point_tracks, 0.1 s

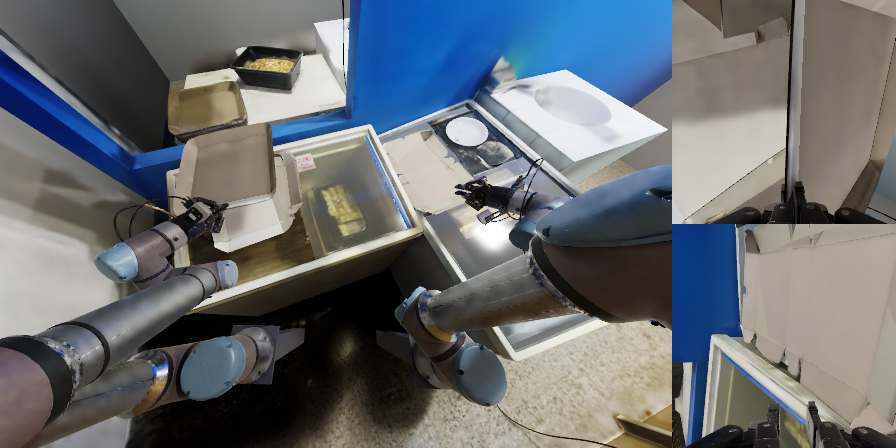R 487 -135 743, -49 -35 80, 32 78 54, 23. L -388 -61 655, 27 -50 83, -19 -87 -46, 3. Camera 749, -1 -46 -89
0: (494.3, 197.1, 0.647)
1: (459.3, 185.1, 0.732)
2: (459.0, 194.6, 0.755)
10: (193.8, 223.4, 0.556)
11: (223.1, 203.4, 0.649)
12: (226.1, 209.4, 0.660)

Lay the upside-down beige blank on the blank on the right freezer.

0: (484.9, 187.7, 0.596)
1: (448.9, 177.9, 0.689)
2: (449.9, 189.5, 0.710)
10: (193.8, 223.4, 0.556)
11: (223.3, 203.8, 0.650)
12: (226.0, 209.1, 0.659)
